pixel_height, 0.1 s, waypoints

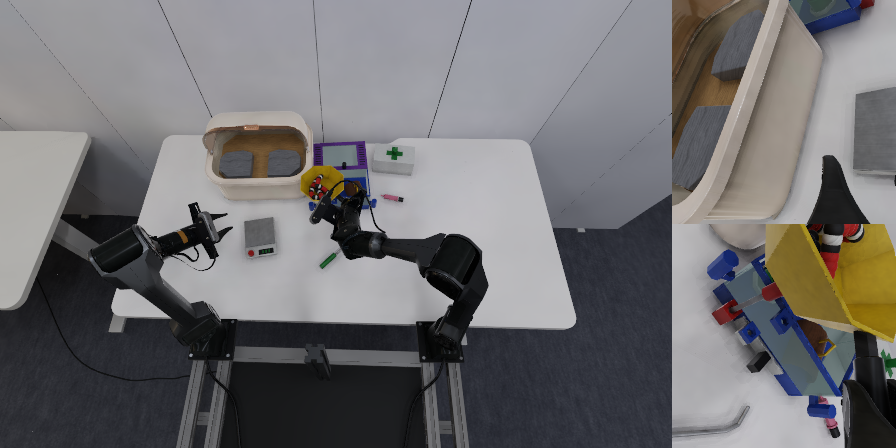R 16 892 520, -3 60 80, 49 -69 54, 15. L -344 942 490, 59 49 64, 30 60 -74, 35. Camera 1079, -1 89 45, 100 2 0

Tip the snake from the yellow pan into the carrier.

R345202192493508511485 L225222137500500500501
